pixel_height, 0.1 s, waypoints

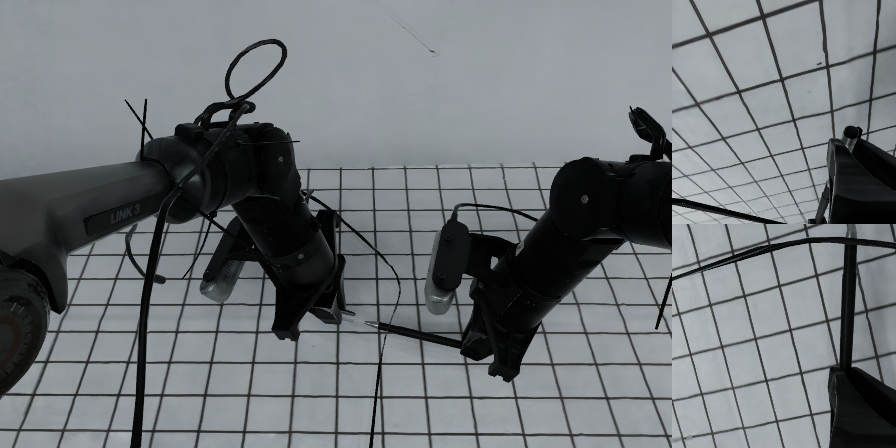R 126 514 290, -29 96 0, 27 8 96, 7. L -20 510 331, 28 96 -1, 29 -7 96, 10. Camera 570, -2 75 66, 100 3 0

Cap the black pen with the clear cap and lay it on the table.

R474343056500499500493 L335314056499499500490
